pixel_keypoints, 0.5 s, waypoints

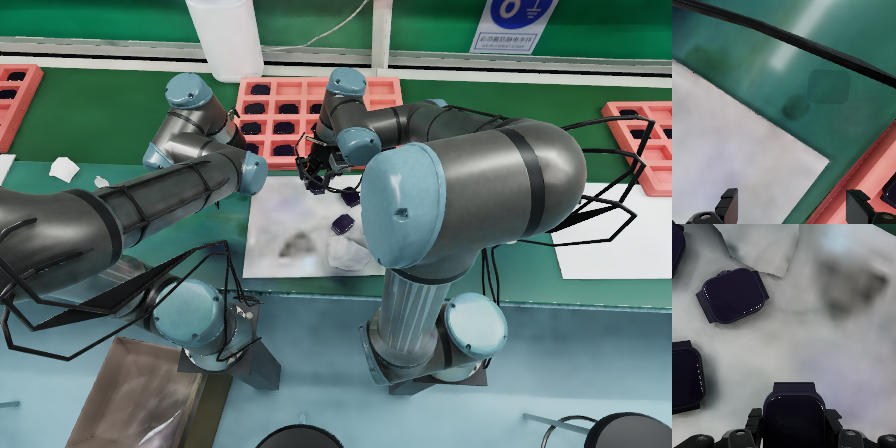R -49 -105 1021, -24 56 79, -92 14 -38, 46. L -216 -136 1011, 19 35 92, -55 -73 39, 77. Camera 930, 0 -47 -88

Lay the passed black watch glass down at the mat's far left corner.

R516359501489413462482410466 L398385463424383461444425456
